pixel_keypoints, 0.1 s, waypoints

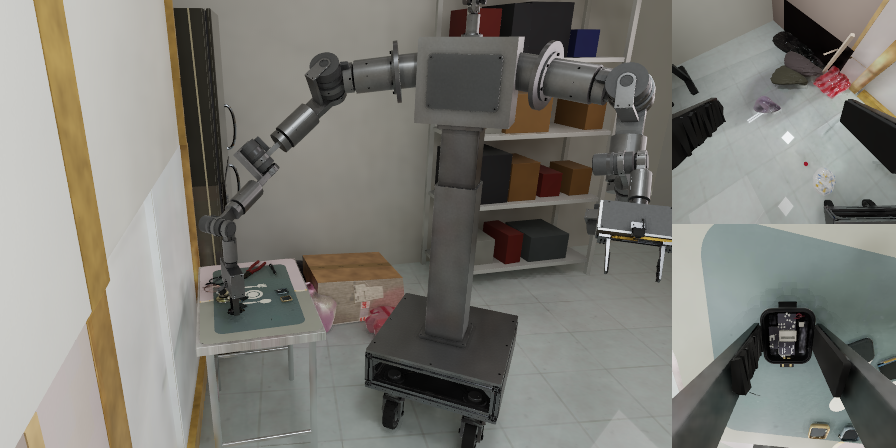R -353 296 1769, 0 94 34, -40 -31 86, 39. L 668 107 1142, -30 88 -37, -90 -14 41, 96. Base. Camera 930, 0 -94 -34

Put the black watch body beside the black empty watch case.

R397575498401626500398617495 L798502500767565499822577501 B500500500
